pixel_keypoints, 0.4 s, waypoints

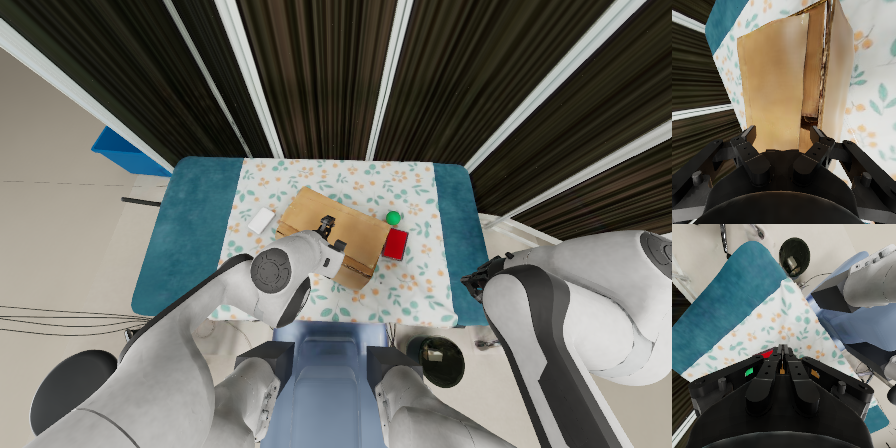R 340 145 536, -8 32 94, -69 67 -29, 1. L -31 41 649, 22 -10 97, -39 90 18, 85. Camera 842, 1 -36 -93

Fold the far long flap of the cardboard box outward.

R672578500633582498631588502 L485515563488537543500493567
